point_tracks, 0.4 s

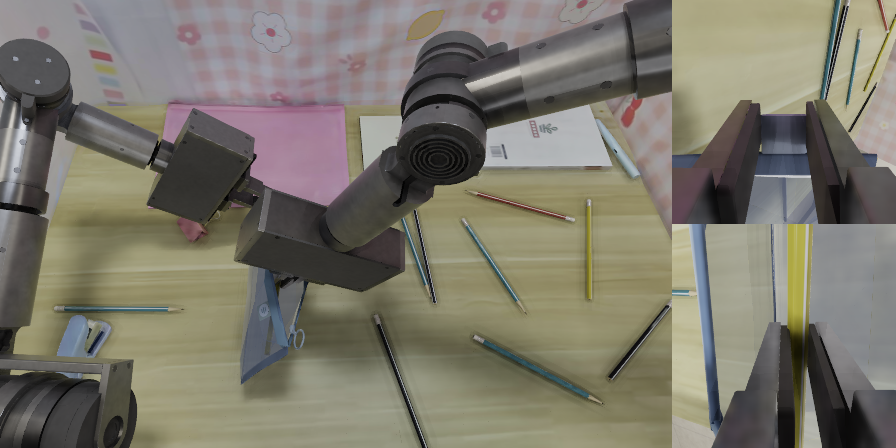R -69 68 500, -46 40 80, 89 27 37, 6. L -90 -31 592, 80 33 50, 59 -54 -60, 16. Camera 586, 2 -49 -87
0: (322.4, 244.6, 0.404)
1: (271.0, 276.5, 0.495)
2: (290.7, 281.1, 0.505)
10: (195.7, 170.5, 0.532)
11: (281.3, 195.9, 0.581)
12: (269.0, 209.7, 0.603)

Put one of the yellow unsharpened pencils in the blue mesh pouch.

0: (323.7, 233.6, 0.415)
1: (264.7, 272.4, 0.496)
2: (295.2, 280.4, 0.512)
10: (196.7, 169.7, 0.531)
11: (279.6, 198.3, 0.585)
12: (272.8, 206.1, 0.597)
